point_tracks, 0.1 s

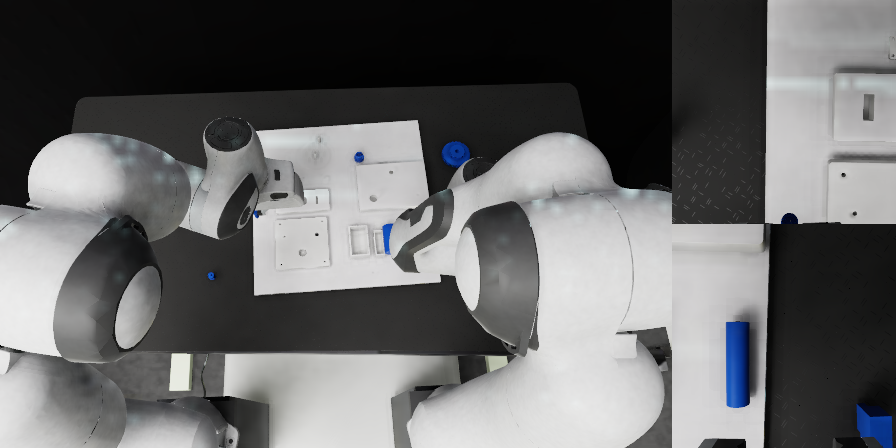R 225 28 1038, 1 36 93, 99 -10 3, 33. L -161 -26 1033, -1 38 92, 100 -8 4, 11. Camera 1057, -1 -35 -94
0: (462.3, 215.6, 0.926)
1: (436.1, 239.6, 1.037)
2: (462.3, 236.7, 1.039)
10: (245.3, 183.2, 0.922)
11: (262.6, 210.1, 1.034)
12: (246.7, 211.3, 1.032)

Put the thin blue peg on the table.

0: (452.2, 216.0, 0.926)
1: (427.2, 239.5, 1.038)
2: (454.1, 236.7, 1.039)
10: (207.8, 199.1, 0.914)
11: (227.6, 223.3, 1.027)
12: (217.4, 224.0, 1.026)
